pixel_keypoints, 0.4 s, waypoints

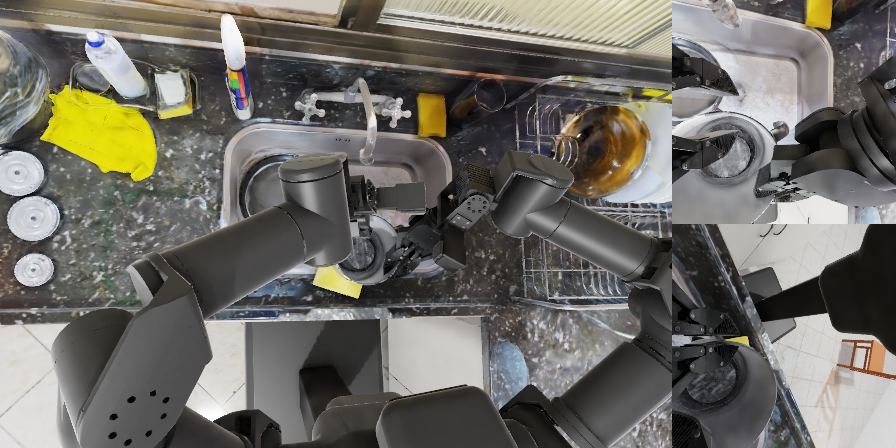R 110 93 773, -46 63 63, -87 -48 -15, 10. L 61 -15 772, 25 12 96, 1 99 -13, 47. Camera 906, 19 -10 -98

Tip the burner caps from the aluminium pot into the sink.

R587514500557570499548563501 L519477513530498515530485507
